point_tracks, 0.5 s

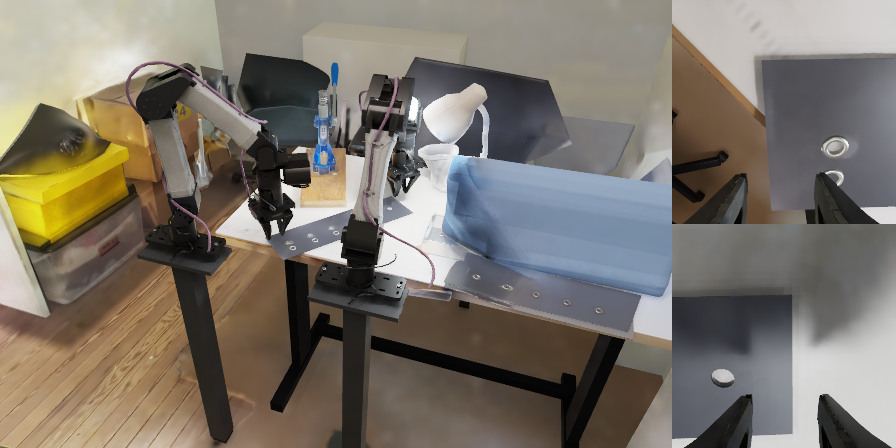R 185 -95 1488, 1 81 59, 87 -30 40, 31. L -156 23 1318, 2 82 57, 87 -30 40, 31. Camera 816, 0 -82 -57
0: (402.9, 153.9, 1.417)
1: (393.0, 193.4, 1.478)
2: (407.5, 188.4, 1.498)
10: (270.2, 192.6, 1.250)
11: (283.9, 229.9, 1.329)
12: (265.5, 236.1, 1.308)

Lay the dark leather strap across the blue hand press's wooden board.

0: (404.0, 156.0, 1.420)
1: (394.0, 196.0, 1.477)
2: (408.0, 191.3, 1.498)
10: (269.0, 194.9, 1.253)
11: (280.8, 232.7, 1.331)
12: (262.8, 238.3, 1.309)
